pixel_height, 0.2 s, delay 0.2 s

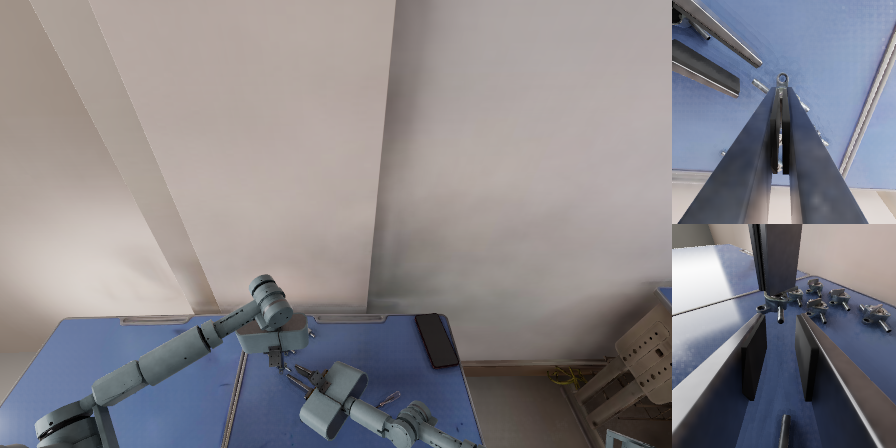R -108 835 364, -75 37 54, 58 0 81, 23. L -149 808 390, -1 100 0, -100 -1 -9, 1. Base. Camera 872, 0 66 75, 100 1 0

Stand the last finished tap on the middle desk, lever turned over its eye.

R296375037500500500499 L284364065500499500499 B500500500
